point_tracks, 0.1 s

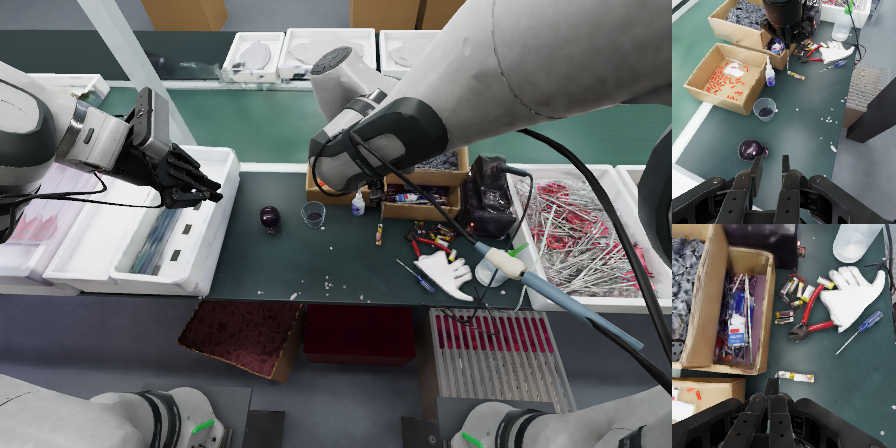R 110 -65 710, 34 49 80, -3 86 -52, 2. L -232 -61 560, 56 28 78, 30 81 -51, 25. Camera 702, -2 -52 -85
0: (369.2, 164.0, 0.614)
1: (381.7, 193.1, 0.715)
2: (382.1, 200.6, 0.704)
10: (146.1, 163.8, 0.466)
11: (214.7, 200.6, 0.548)
12: (212.5, 182.9, 0.571)

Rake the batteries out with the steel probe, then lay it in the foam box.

0: (369.8, 148.6, 0.581)
1: (382.7, 181.9, 0.682)
2: (383.2, 188.7, 0.671)
10: (149.5, 154.4, 0.451)
11: (219.0, 193.7, 0.534)
12: (215.7, 176.3, 0.557)
